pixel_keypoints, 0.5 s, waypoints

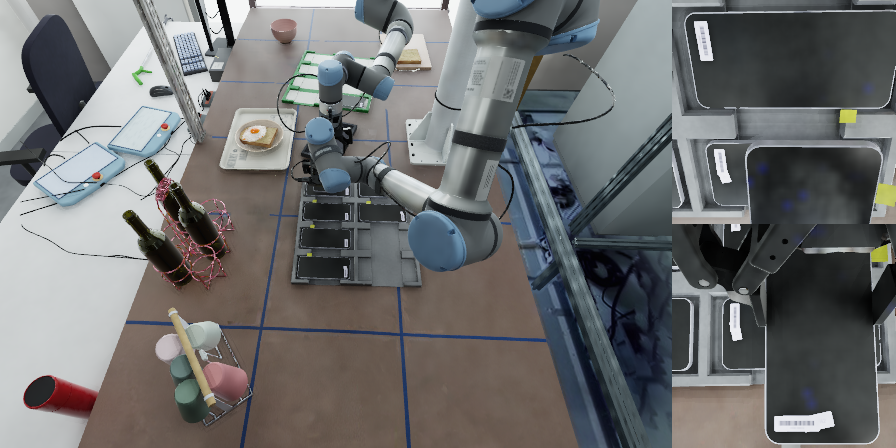R -15 -263 1289, 1 65 76, -100 -3 4, 87. L -37 -170 1233, 2 25 97, -100 -4 3, 76. Camera 995, -1 -58 -82

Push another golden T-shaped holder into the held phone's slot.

R491343539507394509475393509 L488406500482427500497429500
